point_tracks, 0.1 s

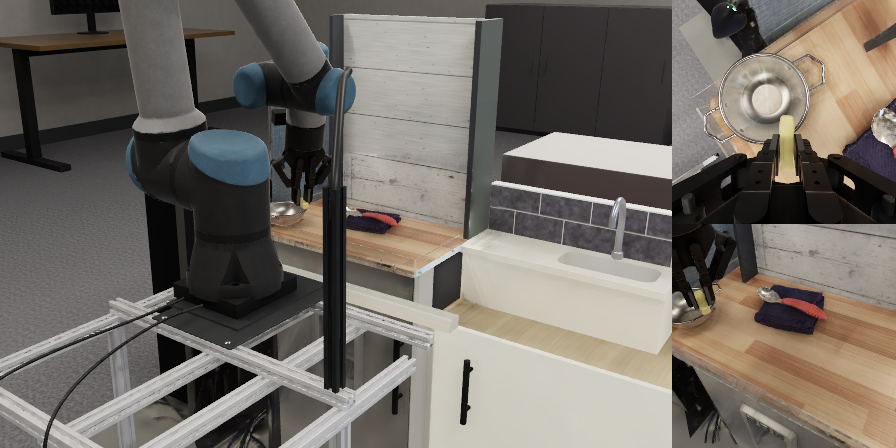R -68 -58 1463, -6 88 46, 94 -11 34, 13. Camera 482, 0 -95 -32
0: (304.8, 138.8, 1.407)
1: (294.2, 195.9, 1.457)
2: (309.9, 194.3, 1.468)

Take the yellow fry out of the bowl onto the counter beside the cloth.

0: (313.3, 138.3, 1.394)
1: (305.5, 195.5, 1.446)
2: (315.1, 194.5, 1.453)
